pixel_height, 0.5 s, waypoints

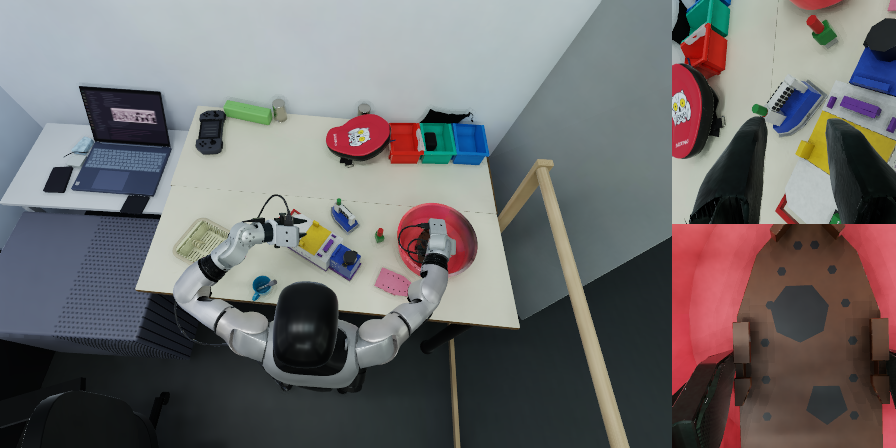R 320 1042 463, 0 92 38, 100 2 -5, 69. L -73 836 431, 77 50 39, 0 62 -79, 27. Camera 1083, 2 88 47, 100 -2 0

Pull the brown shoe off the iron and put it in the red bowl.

R429250033500500498486 L303228247500500500501
